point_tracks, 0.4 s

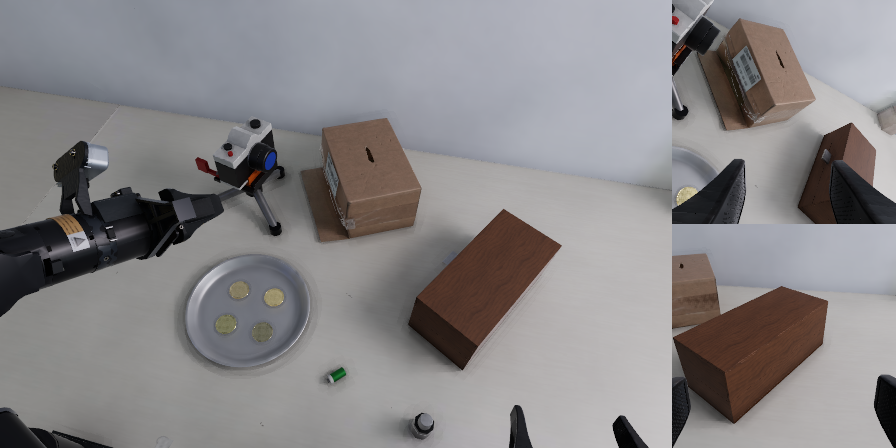R 246 212 472, 10 -62 77, 99 7 -7, 100. L -160 -16 518, 58 -25 77, 75 -20 -63, 46. Camera 688, 0 -60 -80
0: (613.1, 564.2, 0.379)
1: (512.0, 419.8, 0.476)
2: (629.9, 432.0, 0.468)
10: (93.0, 239.4, 0.425)
11: (213.7, 203.8, 0.497)
12: (182.2, 216.3, 0.539)

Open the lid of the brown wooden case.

10: (166.2, 197.5, 0.449)
11: (274.6, 177.5, 0.519)
12: (243.9, 199.9, 0.560)
